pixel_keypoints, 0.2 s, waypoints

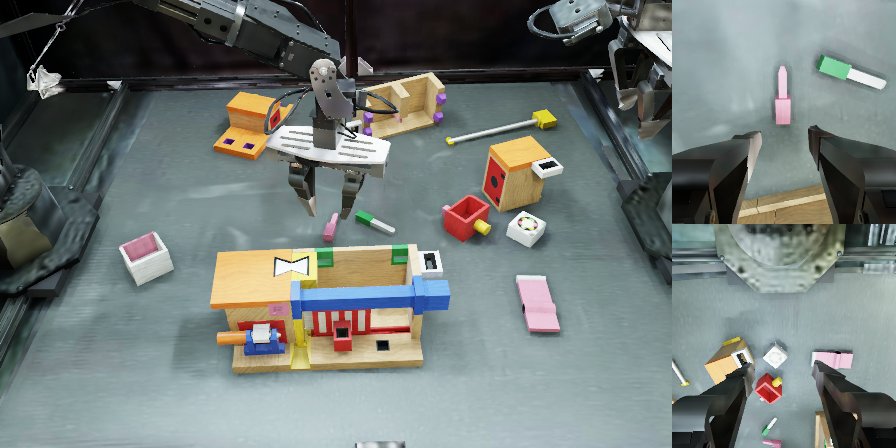R 335 -122 655, 2 72 70, -2 70 -72, 49. L -10 -18 787, 3 72 69, 97 16 -20, 33. Camera 586, -3 -72 -70

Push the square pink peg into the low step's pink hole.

R838184501787312503809368498 L490381510513494508473484509
